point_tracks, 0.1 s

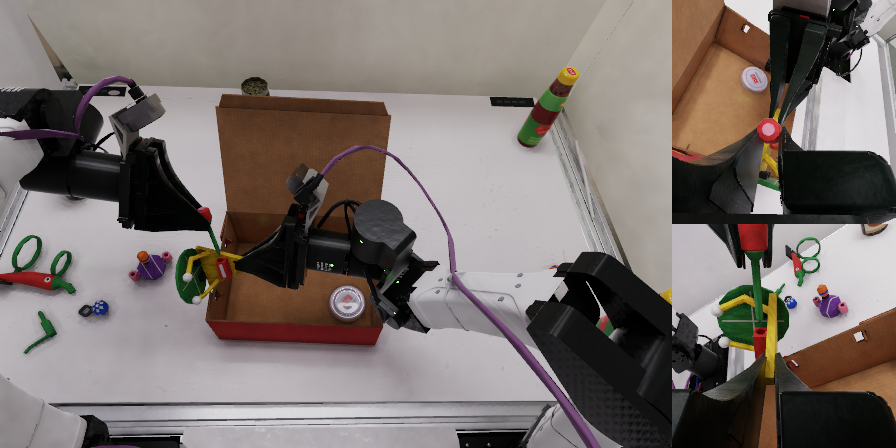R -127 50 579, -99 -15 5, 11 -48 87, 7. L -175 -10 540, 96 13 26, 18 43 -89, 16. Camera 702, 4 -51 -86
0: (329.7, 273.2, 0.574)
1: (241.9, 265.0, 0.567)
2: (247.8, 254.4, 0.591)
10: (99.7, 203.3, 0.509)
11: (199.9, 222.3, 0.524)
12: (202.8, 211.0, 0.556)

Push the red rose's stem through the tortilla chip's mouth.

0: (329.6, 273.2, 0.574)
1: (242.7, 263.7, 0.570)
2: (247.1, 255.7, 0.588)
10: (101.9, 203.6, 0.510)
11: (202.4, 218.4, 0.530)
12: (204.2, 211.8, 0.548)
